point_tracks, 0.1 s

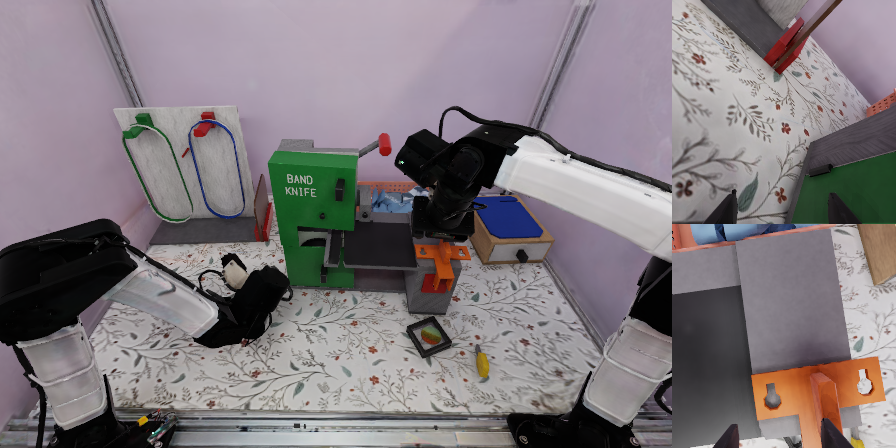R 189 21 630, 5 42 90, 99 10 -11, 47. L -164 128 760, -4 -29 96, 71 -68 -18, 56. Camera 647, -1 -77 -64
0: (448.1, 205.7, 0.521)
1: (414.6, 232.8, 0.633)
2: (449.5, 236.5, 0.626)
10: (257.0, 305.0, 0.646)
11: (277.9, 267.4, 0.754)
12: (256.4, 288.2, 0.767)

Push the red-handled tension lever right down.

0: (445.9, 200.3, 0.492)
1: (408.1, 213.7, 0.612)
2: (443.1, 223.6, 0.607)
10: (257.8, 318.7, 0.623)
11: (277.2, 272.6, 0.724)
12: (259.2, 297.7, 0.746)
